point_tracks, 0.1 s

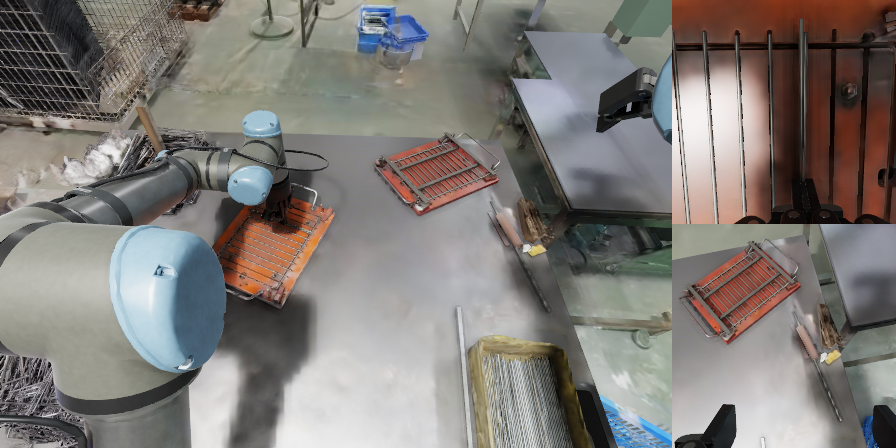R 394 -121 443, 11 15 98, 97 20 -14, 88. L -148 -12 927, 0 60 80, 41 -73 55, 2. Camera 768, 0 -60 -80
0: (731.9, 78.5, 0.325)
1: (592.7, 125.0, 0.451)
2: (683.1, 138.0, 0.435)
10: (275.9, 189.8, 0.831)
11: (284.0, 216.8, 0.934)
12: (280.0, 222.6, 0.921)

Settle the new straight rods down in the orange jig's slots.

0: (731.8, 78.8, 0.325)
1: (592.7, 125.1, 0.451)
2: (683.2, 138.1, 0.435)
10: (276.9, 186.6, 0.828)
11: (284.8, 214.2, 0.930)
12: (281.1, 219.5, 0.919)
